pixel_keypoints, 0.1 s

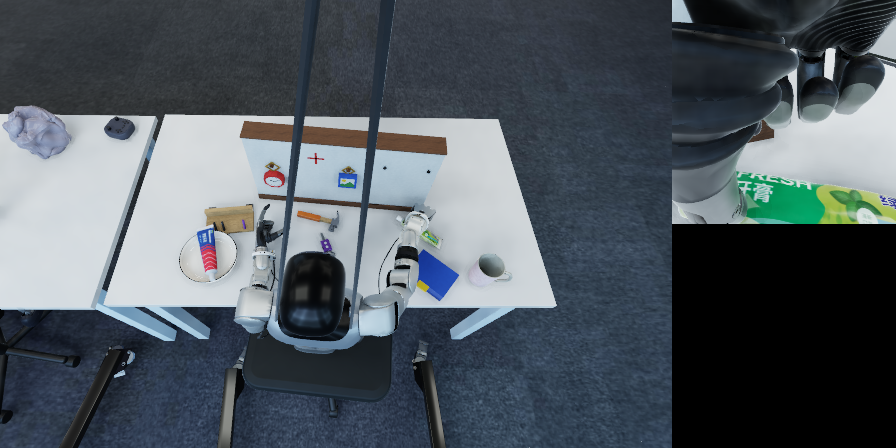R 263 -13 1180, -34 24 91, 47 -79 39, 47, tips -37 65 133, -36 126 131, -32 75 77, -47 78 73, -57 81 60. L -184 -15 1128, 79 -60 12, -61 -75 27, 85, tips 4 49 135, 0 152 125, 14 81 76, 29 84 75, 42 84 66. Camera 1057, 2 -48 -88

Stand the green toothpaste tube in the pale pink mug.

R597480502572508500580481503t500500500i500499500
